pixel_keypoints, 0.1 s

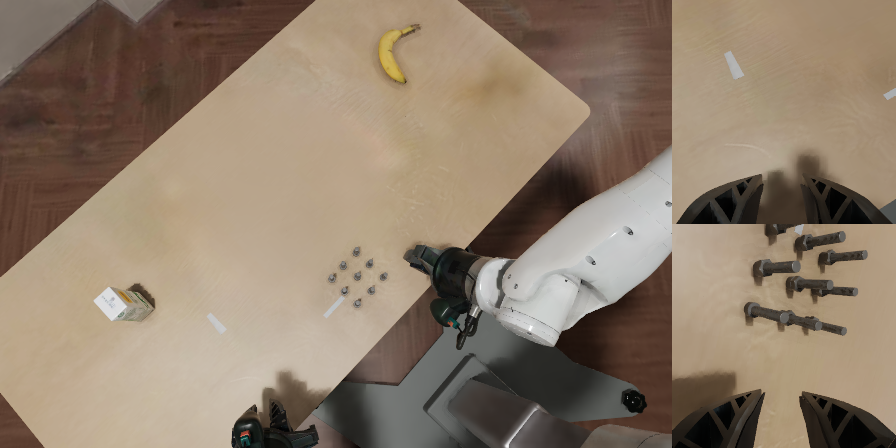R 136 58 810, -50 -12 86, -73 -47 -49, 21. L -110 285 715, -14 -27 95, 95 -29 6, 21. Camera 892, -1 -23 -97

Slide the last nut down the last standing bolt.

R635568517591562516581532521 L428862500443771500414785500
